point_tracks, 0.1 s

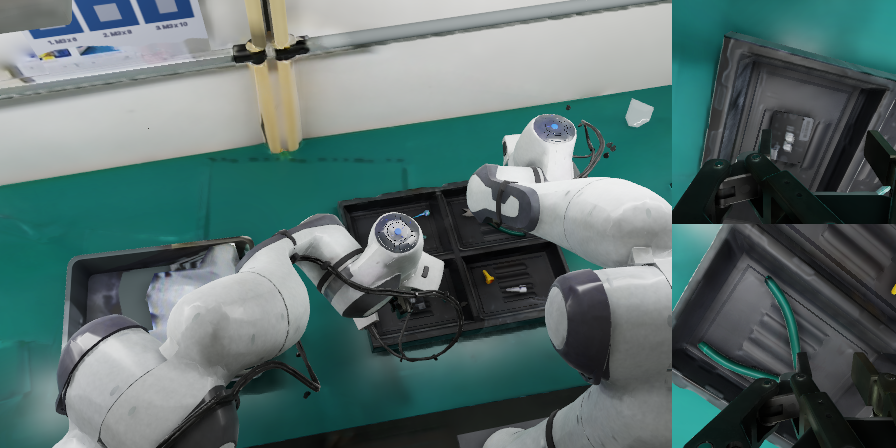R 362 -17 1277, 2 41 91, -69 67 -28, 36. L 104 139 1197, 4 38 93, -43 -83 36, 71. Camera 1260, 0 -43 -90
0: (517.5, 190.8, 1.168)
1: (510.8, 207.7, 1.285)
2: (495.0, 224.8, 1.269)
10: (390.0, 274.8, 1.086)
11: (377.3, 273.2, 1.214)
12: (397.8, 312.1, 1.181)

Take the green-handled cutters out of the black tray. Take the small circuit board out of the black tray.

0: (512.1, 185.9, 1.191)
1: (506.0, 203.7, 1.307)
2: (492.0, 220.5, 1.291)
10: (409.1, 269.4, 1.107)
11: (395.2, 269.4, 1.234)
12: (412.0, 308.8, 1.200)
